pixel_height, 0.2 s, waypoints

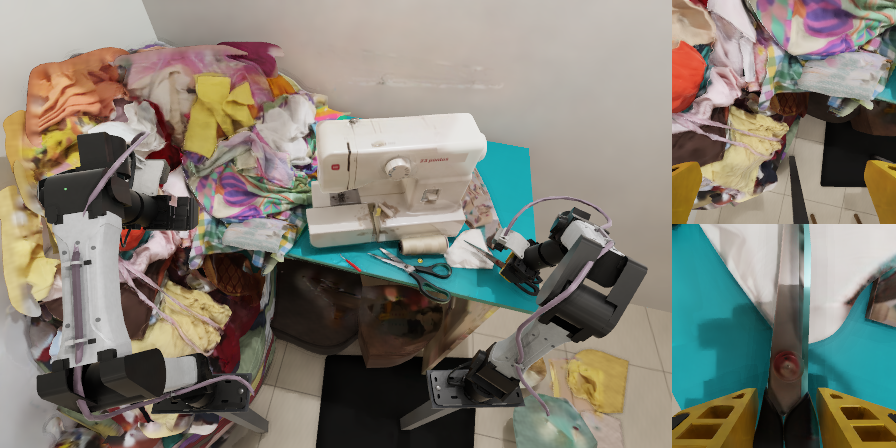R 467 840 433, -27 94 22, 60 -2 80, 32. L -332 585 408, -1 88 48, 100 0 2, 94. Camera 888, 1 83 56, 100 -2 0

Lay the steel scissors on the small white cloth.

R506259059505526505468 L164216303
